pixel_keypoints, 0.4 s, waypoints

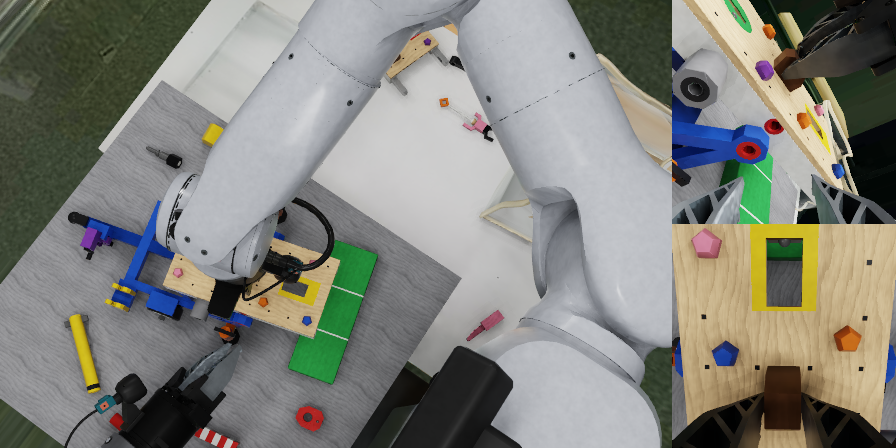R -106 56 980, 0 24 97, -33 92 -23, 16. L -125 159 978, 62 -68 40, 49 -6 -87, 34. Camera 1240, 0 -23 -97

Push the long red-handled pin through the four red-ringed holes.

R403539505417558503411581506 L329810500406697502391692498
